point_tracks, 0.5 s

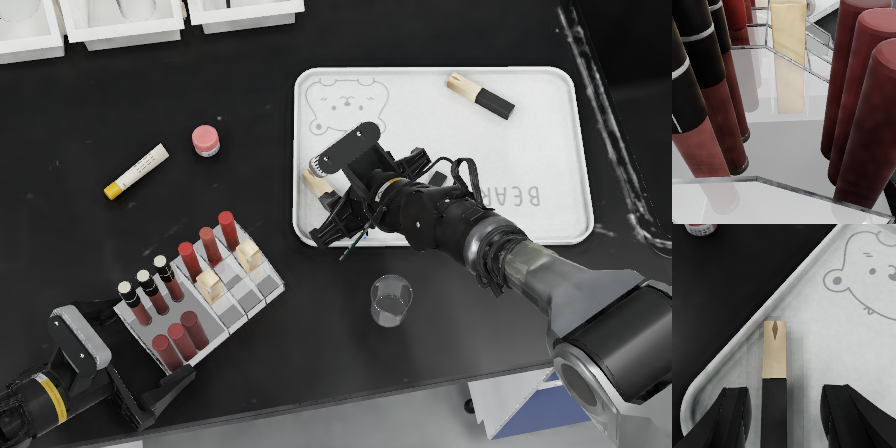R 12 -41 1013, -41 -16 90, 75 -62 23, 33. L -210 133 973, 68 -38 62, 66 68 -32, 93. Camera 968, 0 -41 -91
0: (392.6, 203.1, 0.905)
1: (329.2, 203.1, 1.007)
2: (362.2, 176.0, 1.019)
10: (60.5, 392.4, 0.898)
11: (183.0, 376.4, 0.956)
12: (124.4, 305.2, 0.991)

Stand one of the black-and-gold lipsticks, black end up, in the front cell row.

0: (392.3, 204.5, 0.906)
1: (328.9, 209.3, 1.008)
2: (361.5, 181.9, 1.022)
10: (60.5, 392.3, 0.898)
11: (181.0, 373.8, 0.957)
12: (126.2, 307.3, 0.990)
